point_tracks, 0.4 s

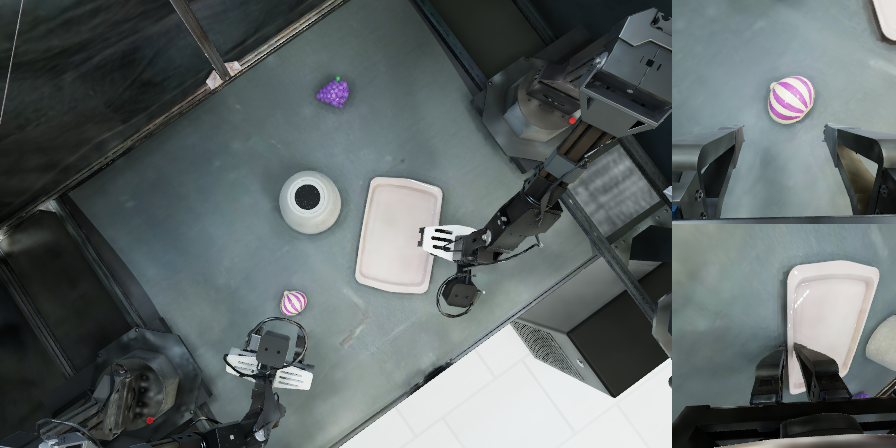R 198 37 993, -27 9 96, -95 -17 -25, 8. L -105 202 945, 15 -58 80, 97 23 -2, 61. Camera 1007, 0 -7 -100
0: (465.1, 239.2, 0.878)
1: (440.3, 243.7, 0.996)
2: (427.8, 241.4, 0.989)
10: (264.6, 381.6, 0.848)
11: (301.6, 334.3, 0.944)
12: (260.8, 324.4, 0.945)

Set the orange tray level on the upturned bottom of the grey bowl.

0: (469.6, 233.3, 0.860)
1: (438.5, 234.0, 0.977)
2: (429.7, 232.1, 0.970)
10: (265.9, 383.7, 0.853)
11: (302.6, 337.1, 0.950)
12: (262.2, 326.5, 0.950)
